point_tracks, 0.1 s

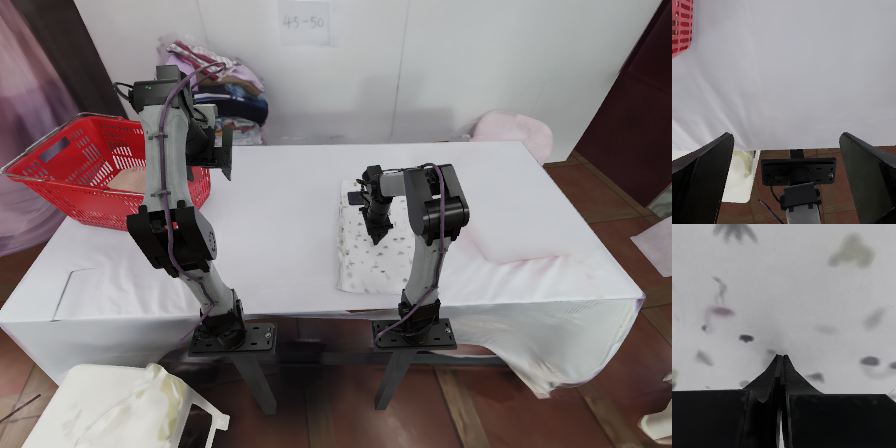R 124 53 1011, -6 51 86, 98 -15 16, 0. L -304 -119 762, -2 24 97, 100 -2 2, 87. Camera 799, 2 -68 -74
0: (381.5, 221.0, 0.908)
1: (371.7, 241.0, 1.009)
2: (377.6, 240.0, 1.013)
10: (187.9, 151.7, 0.645)
11: (232.1, 174.2, 0.763)
12: (187.3, 174.8, 0.761)

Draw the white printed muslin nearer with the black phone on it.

0: (382.4, 228.2, 0.903)
1: (373.3, 250.4, 0.999)
2: (379.3, 249.4, 1.002)
10: (187.9, 151.7, 0.645)
11: (232.1, 174.2, 0.763)
12: (187.4, 174.8, 0.761)
